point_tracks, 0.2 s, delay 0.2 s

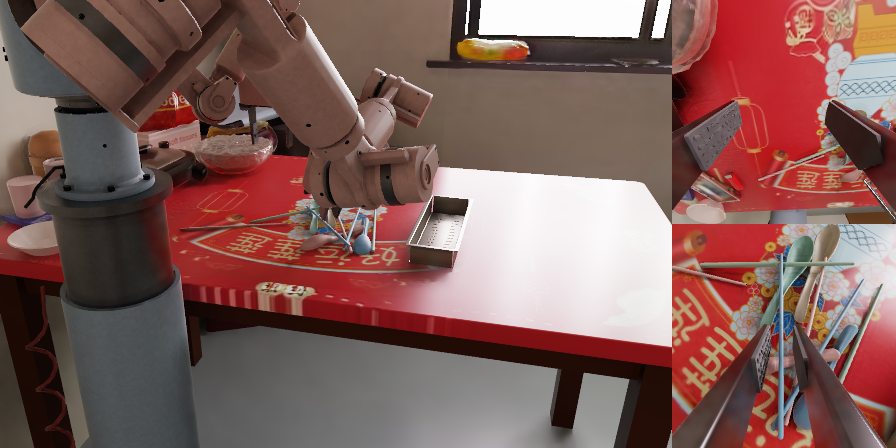R -13 -27 1199, -23 60 77, 92 -14 38, 20. L -154 -203 1423, 1 91 42, 95 13 -30, 82. Camera 493, 0 -92 -38
0: (343.3, 171.4, 1.107)
1: (320.3, 212.2, 1.191)
2: (338.5, 209.7, 1.206)
10: (269.1, 89.9, 1.372)
11: (291.6, 141.6, 1.408)
12: (253.0, 138.1, 1.438)

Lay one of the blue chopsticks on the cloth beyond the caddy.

0: (343.0, 183.4, 1.115)
1: (320.7, 223.2, 1.200)
2: (337.8, 220.7, 1.214)
10: (269.1, 90.0, 1.372)
11: (291.6, 141.6, 1.408)
12: (253.0, 138.0, 1.438)
